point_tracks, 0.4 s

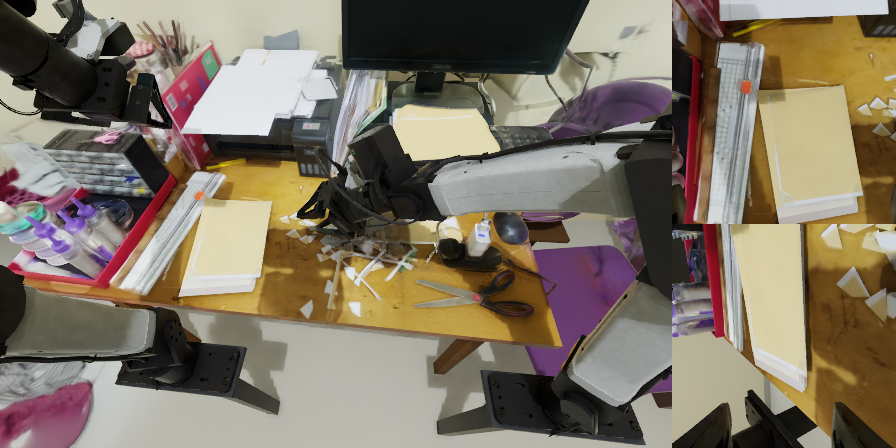R -44 -8 557, -78 24 57, 60 52 61, 51. L -302 -155 438, 9 13 99, 99 7 -10, 98. Camera 562, -5 -60 -80
0: (366.0, 201.7, 0.489)
1: (299.8, 209.4, 0.536)
2: (324.2, 229.1, 0.579)
10: (47.3, 65.8, 0.320)
11: (169.9, 120.8, 0.432)
12: (96.4, 118.0, 0.444)

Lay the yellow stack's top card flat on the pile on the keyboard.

0: (331.9, 230.0, 0.564)
1: (270.1, 236.6, 0.584)
2: (290.1, 253.6, 0.633)
